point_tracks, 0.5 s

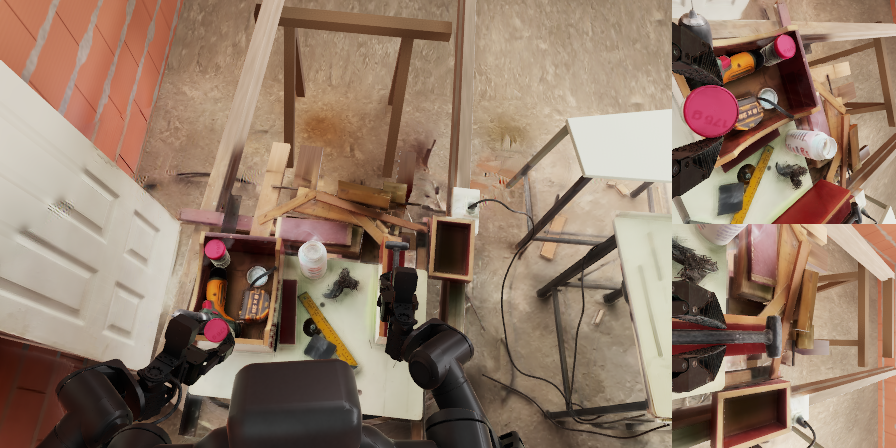R 149 130 1244, 6 -41 91, 100 9 -3, 19. L -264 236 1110, 27 -26 93, 90 41 -15, 55. Camera 1348, 2 -39 -92
0: (397.7, 302.5, 1.135)
1: (387.4, 275.2, 1.245)
2: (403.1, 276.7, 1.244)
10: (189.0, 356.4, 0.999)
11: (232.7, 336.7, 1.105)
12: (203.9, 321.9, 1.116)

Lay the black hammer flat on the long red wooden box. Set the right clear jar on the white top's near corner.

0: (395.4, 304.1, 1.158)
1: (389.0, 277.7, 1.268)
2: (396.8, 278.4, 1.267)
10: (182.2, 387.4, 1.007)
11: (228.1, 372.1, 1.108)
12: (209.2, 354.2, 1.122)
